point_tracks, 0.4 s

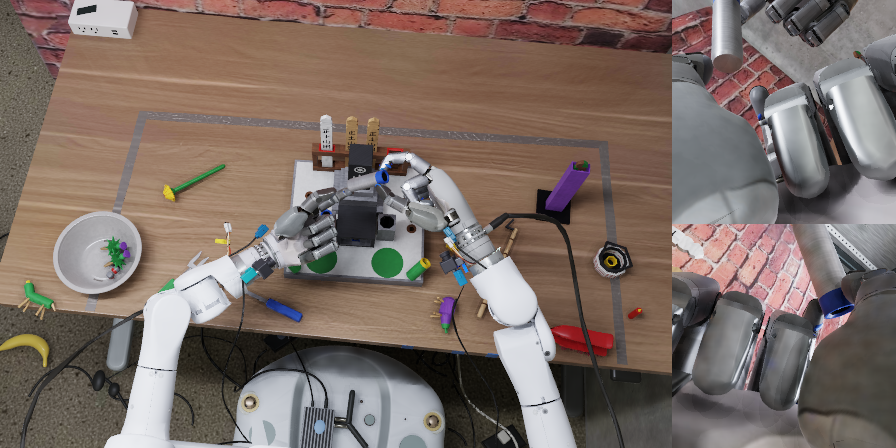R 72 -72 1126, -98 -18 -3, -15 88 -44, 19, tips -22 -149 237, -20 -176 238, -2 -142 143, 18 -144 136, 36 -150 126. L 7 -49 1176, 70 -40 -59, 63 -2 77, 34, tips -48 141 232, -46 183 232, -14 143 136, 7 145 130, 26 151 122. Camera 1352, 0 -38 -92
0: (454.6, 193.0, 1.130)
1: (382.8, 168.7, 1.135)
2: (379.7, 189.7, 1.118)
3: (-0.022, -0.149, 0.237)
4: (-0.020, -0.176, 0.238)
5: (-0.002, -0.142, 0.143)
6: (0.018, -0.144, 0.136)
7: (0.036, -0.150, 0.126)
10: (292.5, 223.3, 1.246)
11: (350.4, 194.6, 1.197)
12: (330.1, 194.3, 1.155)
13: (-0.048, 0.141, 0.232)
14: (-0.046, 0.183, 0.232)
15: (-0.014, 0.143, 0.136)
16: (0.007, 0.145, 0.130)
17: (0.026, 0.151, 0.122)

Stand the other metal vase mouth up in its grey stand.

0: (454.5, 193.2, 1.130)
1: (382.4, 171.0, 1.133)
2: (380.0, 187.5, 1.120)
3: (-0.023, -0.149, 0.237)
10: (285.9, 226.7, 1.256)
11: (343.5, 198.0, 1.208)
12: (322.4, 197.9, 1.165)
13: (-0.047, 0.142, 0.232)
14: (-0.046, 0.182, 0.232)
17: (0.026, 0.152, 0.122)
